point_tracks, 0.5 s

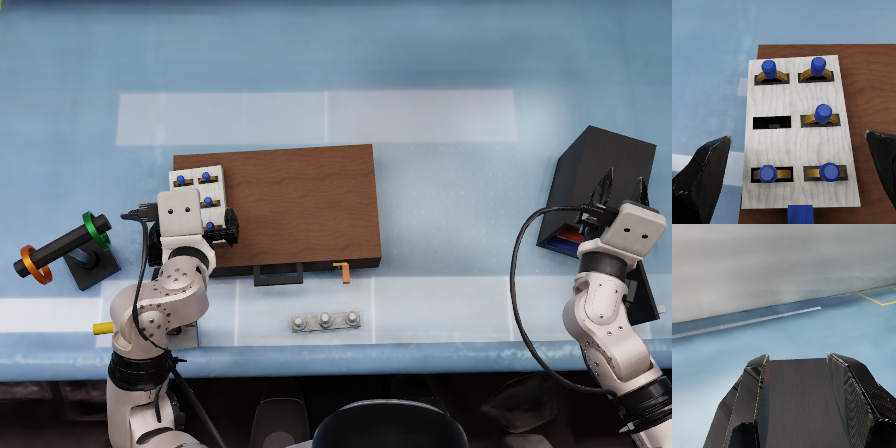R 346 -51 768, 36 -87 34, 93 35 -10, 32. L -189 -8 864, -9 -50 86, 99 -12 4, 83. Camera 940, 0 -27 -96
0: (601.5, 271.1, 0.727)
1: (602.8, 174.3, 0.770)
2: (645.2, 189.4, 0.765)
10: (186.9, 267.7, 0.760)
11: (234.5, 213.6, 0.866)
12: (158.1, 222.9, 0.862)

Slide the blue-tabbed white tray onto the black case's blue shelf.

0: (601.7, 271.2, 0.727)
1: (602.8, 174.2, 0.770)
2: (645.7, 189.5, 0.765)
10: (189.7, 260.8, 0.777)
11: (235.8, 208.4, 0.883)
12: (160.6, 217.7, 0.878)
